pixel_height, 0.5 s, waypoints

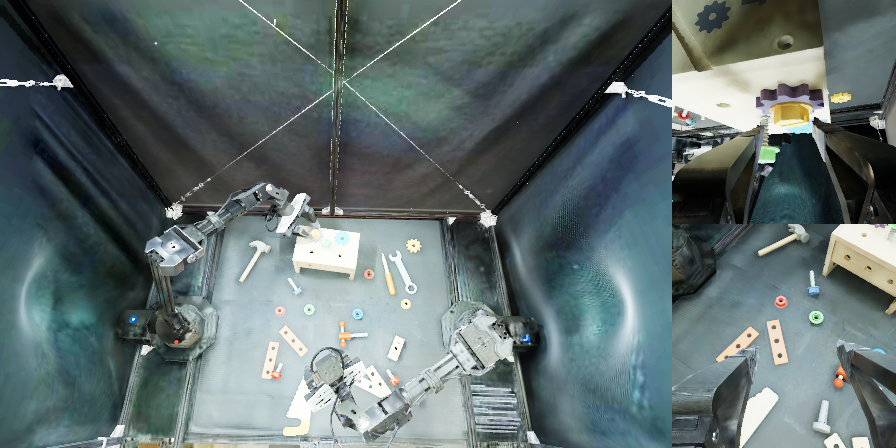R -17 969 98, -46 58 68, 83 -1 56, 59. L -40 1083 496, 62 74 -27, 39 1 92, 36. Camera 1240, 2 90 44, 100 -3 0

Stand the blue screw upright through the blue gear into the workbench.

R319358272500500500501 L296231240502500498499
